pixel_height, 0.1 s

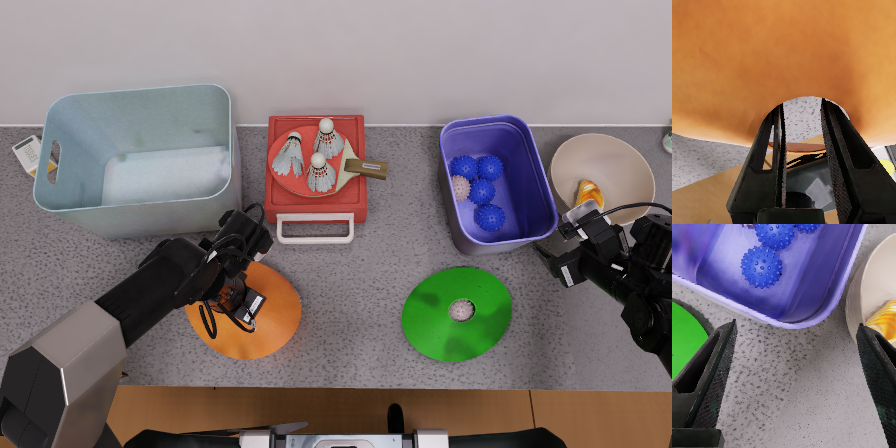R 355 689 244, -19 69 70, 84 -25 47, 73. L -162 743 153, 2 100 6, 87 1 -49, 26. Camera 873, 0 93 36, 100 0 0

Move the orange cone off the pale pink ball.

R586263201504535511502 L206306126502498499529
